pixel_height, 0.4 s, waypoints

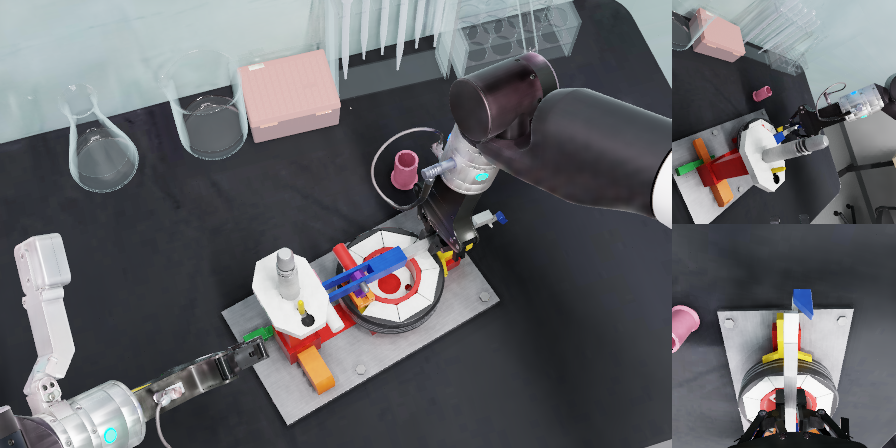R 109 992 463, -15 98 -9, 51 0 -86, 11. L -84 859 285, 65 52 55, 65 -76 -6, 19. Camera 1089, 0 90 44, 100 0 0

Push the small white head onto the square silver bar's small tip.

R435238097500500500515 L251384204500500500499
